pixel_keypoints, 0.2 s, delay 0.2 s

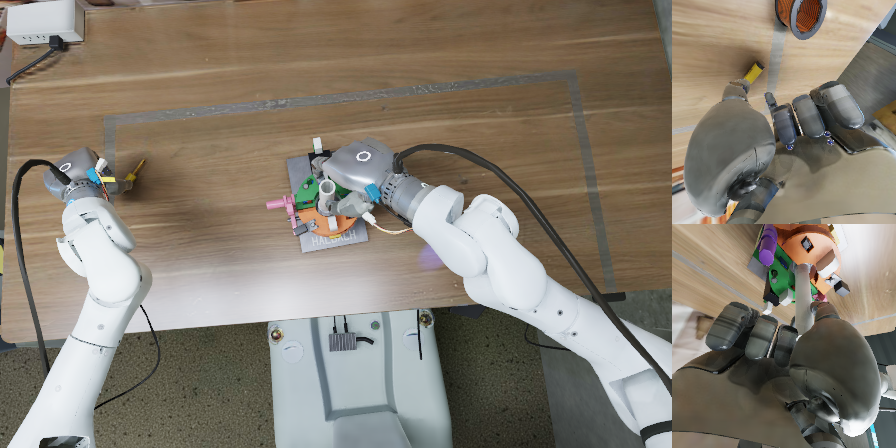R -16 -52 717, -26 21 94, 31 94 -13, 24, tips -54 -144 235, -53 -176 234, -27 -142 136, -6 -143 132, 16 -145 128. L -440 -90 852, -3 13 99, -85 -53 4, 29, tips -49 150 226, -47 187 227, -21 153 128, -1 156 123, 20 157 118. Camera 888, 0 -16 -99

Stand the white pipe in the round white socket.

R512420511489443508495467510t500500500i500500500 L248408500270422500293443500t500500500i500500500r500500500
